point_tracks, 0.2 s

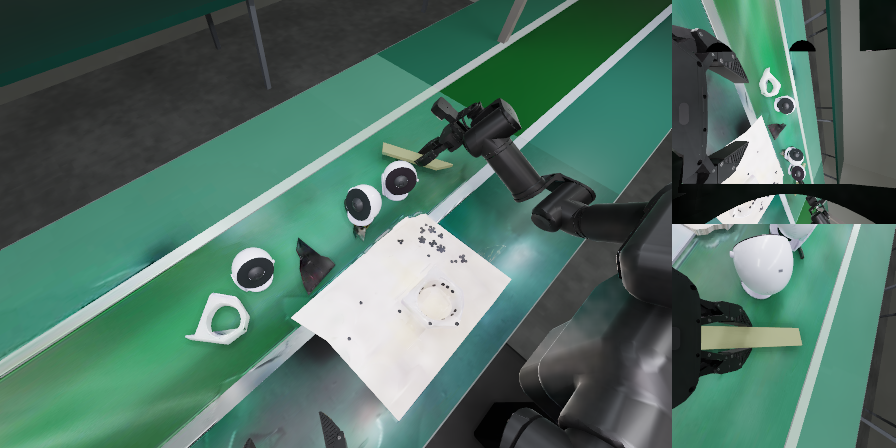R 302 -236 1050, -45 28 84, 42 -77 48, 43. L -80 317 476, -23 -36 90, 95 -28 13, 108. Camera 807, 0 -52 -85
0: (446.6, 140.5, 0.948)
1: (418.1, 164.0, 1.035)
2: (423.1, 152.3, 1.065)
10: (294.5, 512.5, 0.368)
11: (324.4, 405.7, 0.484)
12: (247.6, 434.6, 0.467)

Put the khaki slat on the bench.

0: (446.6, 139.0, 0.945)
1: (419.7, 158.3, 1.042)
2: (421.3, 154.6, 1.051)
